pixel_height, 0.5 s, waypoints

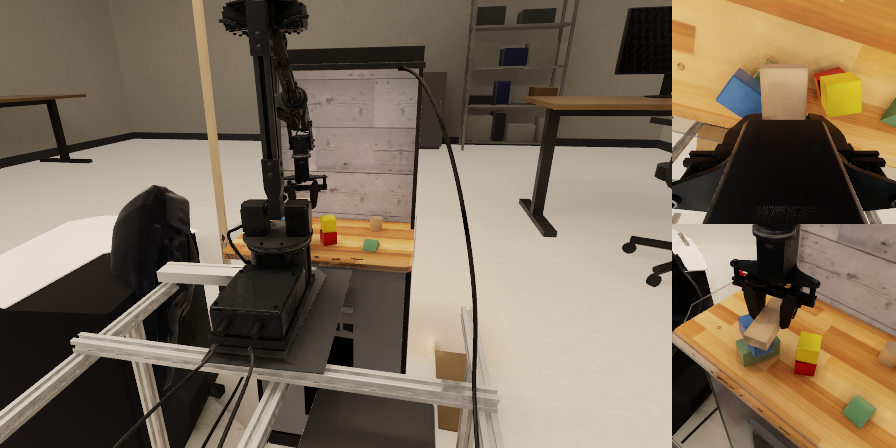R -71 244 784, 1 100 -2, 100 -1 7, 29. Camera 341, -1 35 94, 100 1 0

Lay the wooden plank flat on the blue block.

R292207089500502501489
